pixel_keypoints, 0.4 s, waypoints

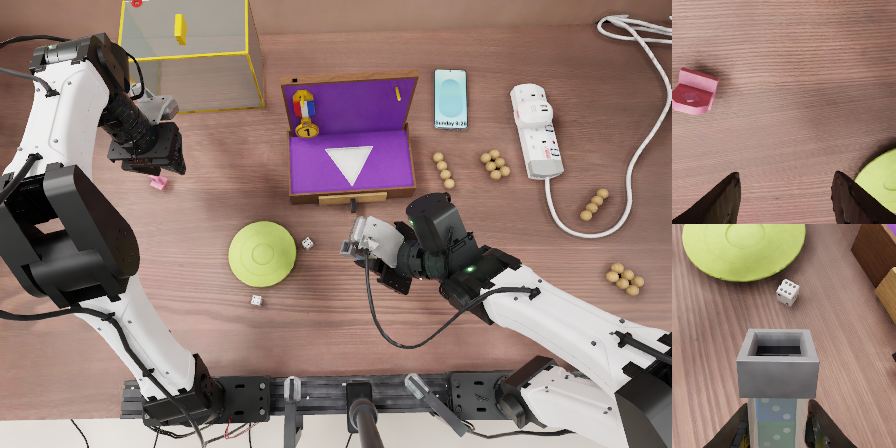R 49 56 726, -66 0 75, 33 -90 29, 22. L -294 -96 743, 12 40 91, 99 -2 -13, 44. Camera 785, -1 -30 -95

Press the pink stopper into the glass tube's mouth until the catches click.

R584555500525561502531536498 L281372559330432555297411557
